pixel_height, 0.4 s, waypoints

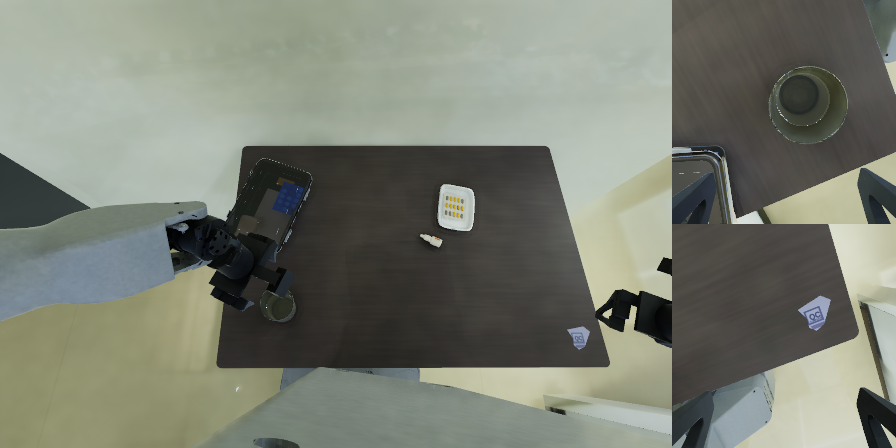R 527 621 55, 3 100 8, 92 0 -38, 89. L -148 647 140, 21 97 -11, -42 -1 -91, 88. Base. Head 8 69. Camera 826, 0 93 37, 100 0 0

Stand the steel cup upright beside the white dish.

R628323205500500500500 L272295168502500503502 B500500500
